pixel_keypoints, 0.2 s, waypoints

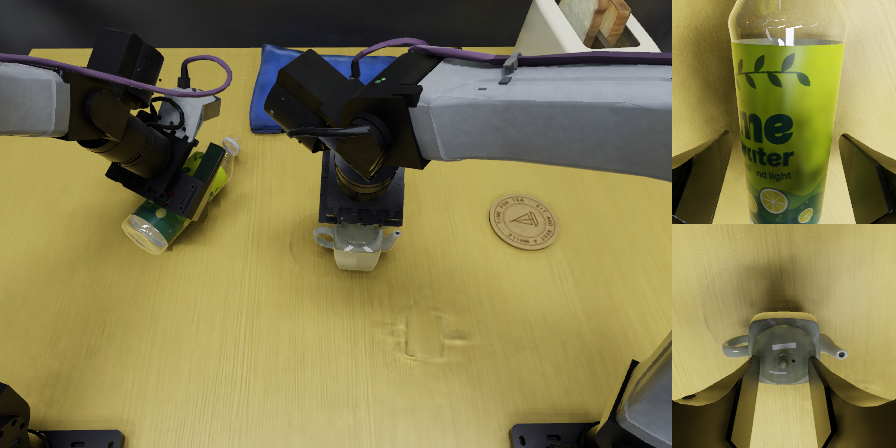R 28 -8 587, 2 9 100, 100 6 -2, 40. L -226 -35 671, 20 20 96, 87 42 -27, 87. Camera 569, 1 -57 -82

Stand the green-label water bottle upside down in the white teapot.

R526472500500489500544493500 L291430506372492504315447504
